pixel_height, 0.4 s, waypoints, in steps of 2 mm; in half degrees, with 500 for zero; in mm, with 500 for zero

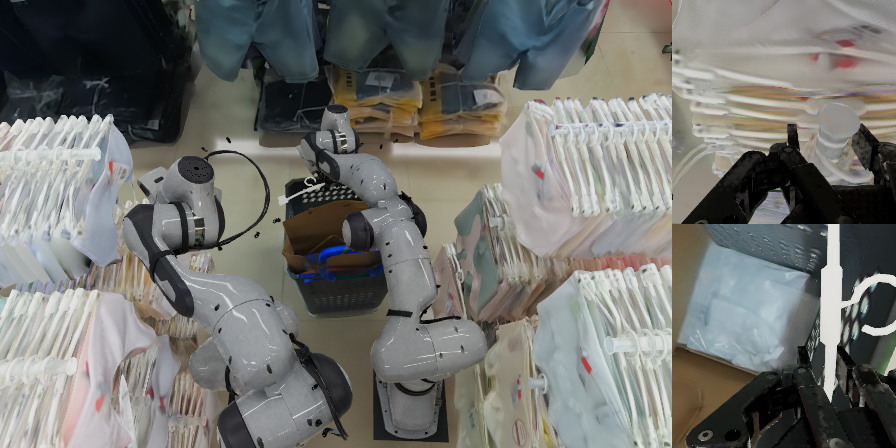R -49 1459 960, -14 97 -19, -43 12 90, 24. L -446 1023 527, -52 86 2, 3 5 -100, 47. Camera 1983, -1 88 48, 100 1 0

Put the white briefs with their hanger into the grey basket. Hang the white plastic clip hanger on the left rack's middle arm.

R325183267500500500476 L157234484500500499471
